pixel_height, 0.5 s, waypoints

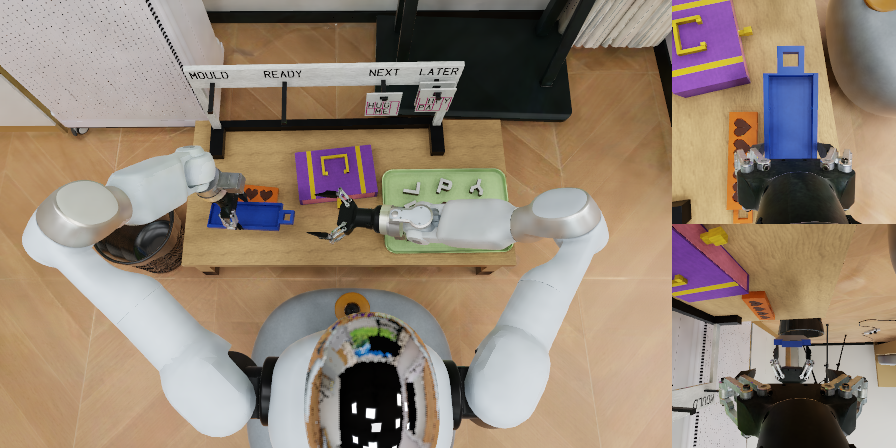R -73 1175 390, -95 26 17, -17 0 -99, 102. L -260 1246 409, 21 98 -4, -11 -2 -99, 78. Camera 1584, -1 96 29, 100 1 0

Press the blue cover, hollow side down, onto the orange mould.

R303212404500500500500 L247208363501507494489
